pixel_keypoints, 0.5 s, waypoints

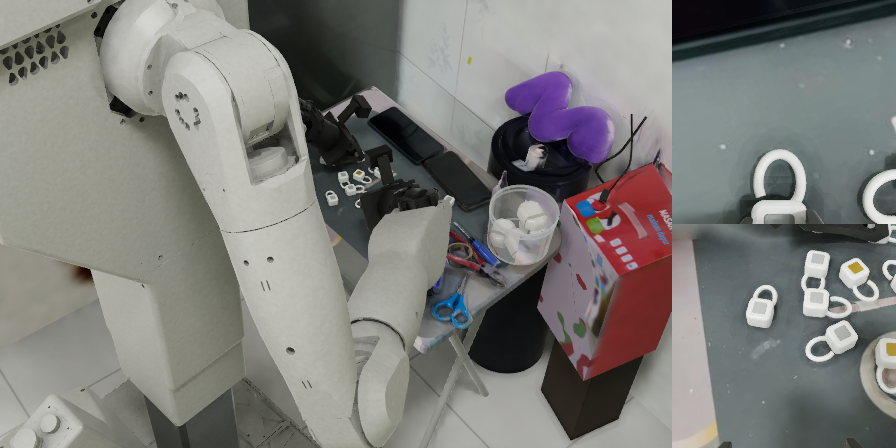R 66 -40 1763, -34 -11 93, 90 -32 30, 39. L 42 -140 1982, 62 29 72, 40 67 -62, 18. Base. Head 0 63. Camera 1381, 0 -68 -74

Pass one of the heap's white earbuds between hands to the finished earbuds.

R564476500521476500552459500 L485351490526391491520376489
